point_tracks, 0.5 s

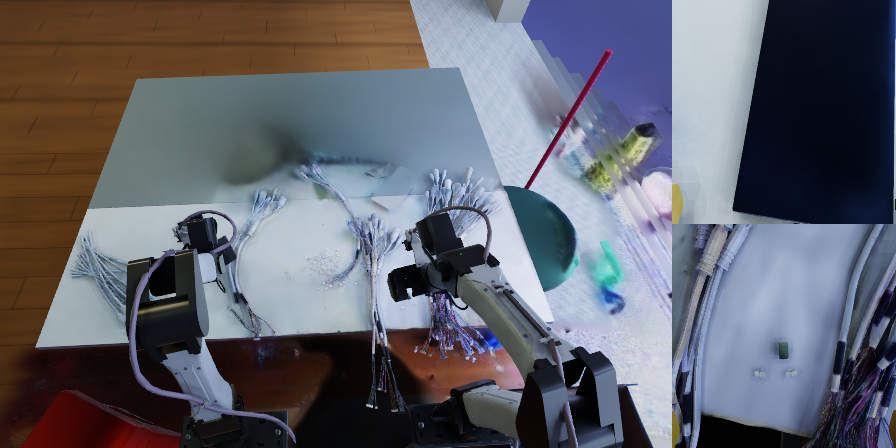R 181 125 867, -9 24 97, 97 -21 14, 93. L -343 89 1018, -40 1 91, 81 -46 36, 93. Camera 908, -1 -57 -82
0: (438.4, 275.0, 0.751)
1: (395.1, 287.7, 0.859)
2: (443.7, 275.6, 0.875)
10: (206.3, 262.3, 0.908)
11: (221.5, 248.1, 1.039)
12: (180.3, 270.0, 0.998)

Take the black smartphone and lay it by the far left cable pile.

0: (438.4, 275.0, 0.751)
1: (394.8, 287.7, 0.859)
2: (444.0, 275.5, 0.875)
10: (195.4, 233.5, 0.829)
11: (216.4, 223.8, 0.960)
12: (171.4, 247.6, 0.922)
